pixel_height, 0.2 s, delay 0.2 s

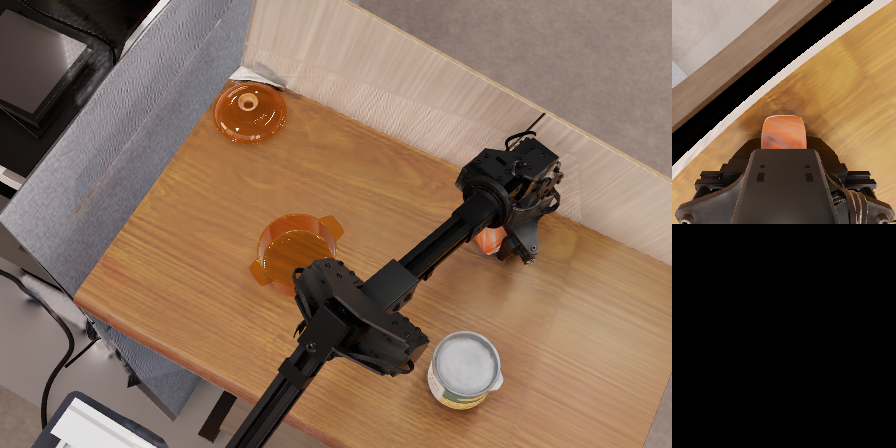R 182 858 393, -1 100 -1, 40 0 -91, 29. Camera 870, 0 90 43, 100 0 0

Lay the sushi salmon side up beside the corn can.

R474249055499499500471
